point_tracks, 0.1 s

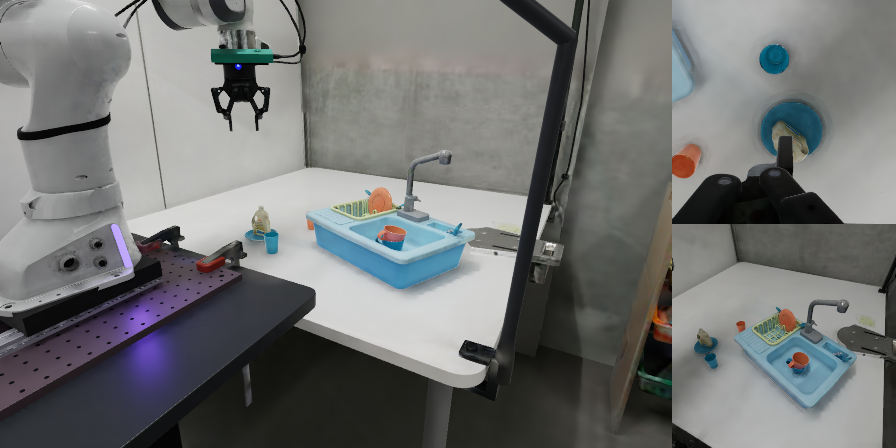R -230 -241 1006, 1 95 32, -98 8 -20, 59. Camera 454, 0 -94 -34
0: (240.0, 76.6, 0.968)
1: (260.2, 127.2, 1.014)
2: (227.8, 128.2, 0.998)

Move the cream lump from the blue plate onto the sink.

0: (245.5, 92.3, 1.009)
1: (264.7, 139.9, 1.062)
2: (233.9, 141.7, 1.034)
